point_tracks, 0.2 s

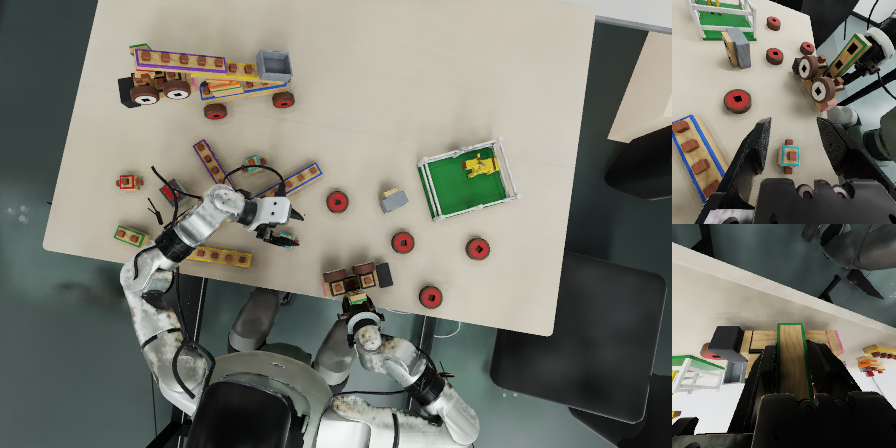R 41 158 877, -16 -41 90, -97 22 -7, 31. L -80 15 821, 78 31 55, -14 93 -33, 51. Camera 935, 0 -7 -100
0: (367.1, 332.2, 0.769)
1: (366.0, 293.6, 0.879)
2: (343.3, 299.2, 0.875)
10: (244.1, 212.3, 0.755)
11: (294.0, 247.9, 0.809)
12: (300.0, 215.2, 0.832)

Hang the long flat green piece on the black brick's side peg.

0: (366.9, 330.6, 0.779)
1: (361.0, 293.4, 0.887)
2: (352.1, 295.3, 0.886)
